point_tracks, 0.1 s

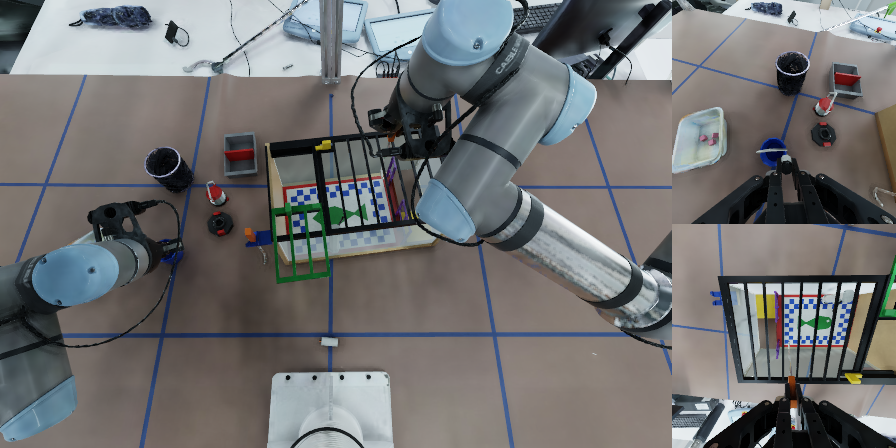R 116 -185 620, -6 5 100, -99 12 -6, 12. L -387 56 705, -17 -3 99, 95 -28 15, 18. Camera 796, 1 -35 -94
0: (412.8, 104.3, 0.500)
1: (402.6, 129.7, 0.621)
2: (386.6, 131.3, 0.619)
10: (139.6, 255.8, 0.586)
11: (172.6, 246.4, 0.707)
12: (154.9, 251.4, 0.702)

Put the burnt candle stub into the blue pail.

0: (412.7, 104.3, 0.500)
1: (399.5, 130.0, 0.621)
2: (389.6, 131.0, 0.619)
10: (124.9, 277.2, 0.570)
11: (154.6, 258.5, 0.688)
12: (145.4, 261.7, 0.685)
